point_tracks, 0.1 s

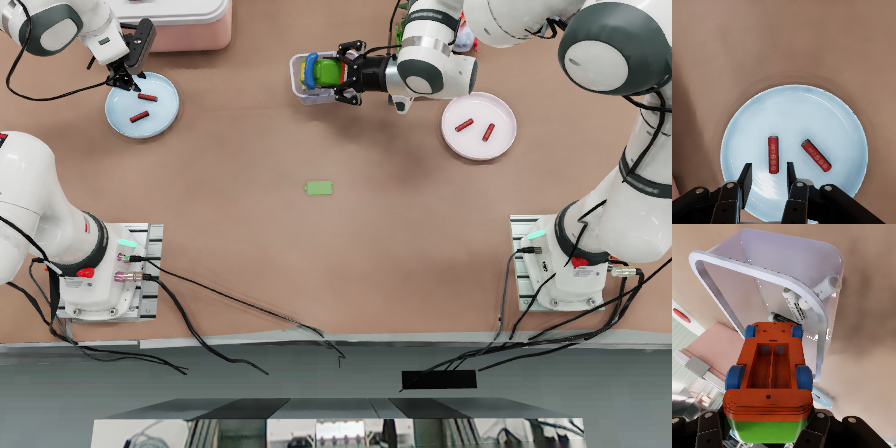R -23 -360 1066, -84 -19 51, -7 97 25, 61. L -486 -350 1098, 2 28 96, -22 94 -27, 36. Camera 1030, -1 -28 -96
0: (370.7, 74.1, 1.005)
1: (327.5, 55.0, 1.056)
2: (325.3, 90.7, 1.076)
10: (113.5, 49.5, 0.983)
11: (134.0, 91.3, 1.091)
12: (141.8, 71.8, 1.106)

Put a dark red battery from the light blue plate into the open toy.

0: (371.0, 73.8, 1.006)
1: (327.1, 63.3, 1.060)
2: (325.9, 81.5, 1.071)
10: (113.3, 48.8, 0.982)
11: (133.2, 90.5, 1.090)
12: (141.1, 71.2, 1.105)
